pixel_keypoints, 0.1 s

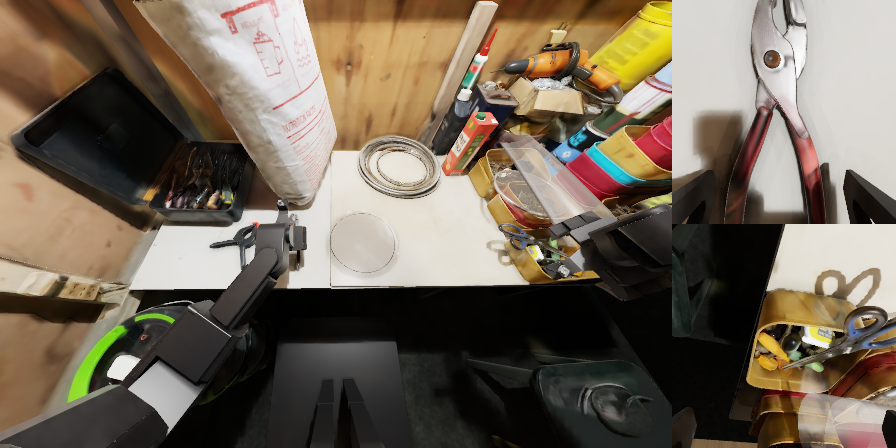R 503 73 388, 39 35 85, -31 -82 48, 99. L -143 50 588, -4 14 99, 100 -4 4, 69. Base. Camera 568, 2 -51 -86

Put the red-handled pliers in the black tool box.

R797530500770595500717516500 L447522536471525529440527528 B500500500
